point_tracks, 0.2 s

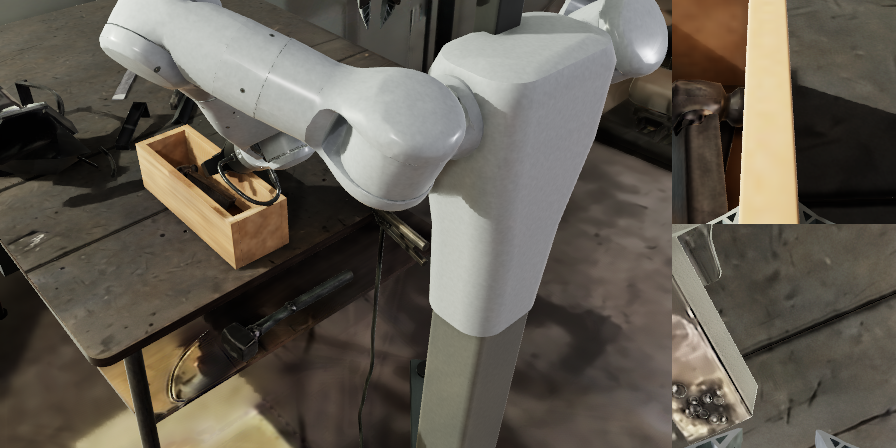R 72 -375 1314, -5 67 74, -96 16 -21, 23. L -200 -101 1263, -50 14 86, 76 -40 51, 14. Camera 1107, 0 -79 -62
0: (381.0, -37.6, 1.225)
1: (385.5, 21.9, 1.319)
2: (363.5, 24.2, 1.309)
10: (250.5, 153.1, 1.160)
11: (232.3, 164.6, 1.271)
12: (216.3, 171.4, 1.254)

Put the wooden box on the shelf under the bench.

0: (381.1, -37.6, 1.225)
1: (385.4, 22.0, 1.319)
2: (363.7, 24.2, 1.310)
10: (247.0, 151.9, 1.154)
11: (227.2, 164.2, 1.263)
12: (217.8, 168.7, 1.254)
